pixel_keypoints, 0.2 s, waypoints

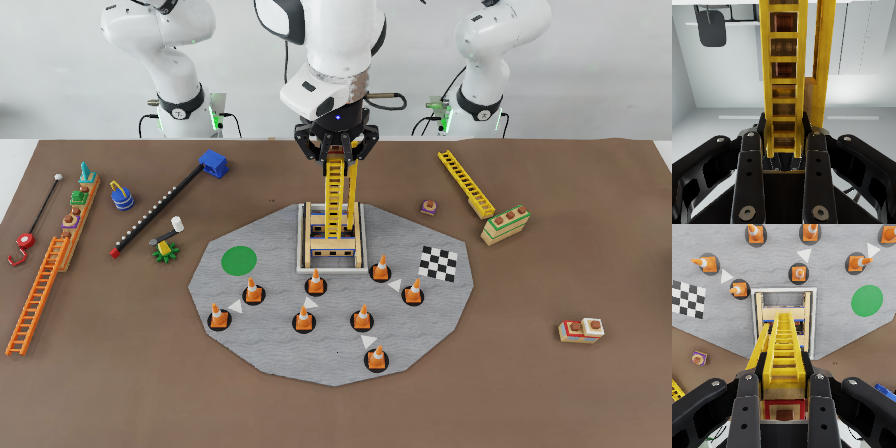R -1 -98 834, -3 60 80, -100 -1 -3, 32. L -3 -148 883, 0 80 -60, 100 1 1, 32. Camera 890, 3 -59 -81

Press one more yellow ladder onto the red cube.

R502327515505407514494407515 L499325491506390492495390492
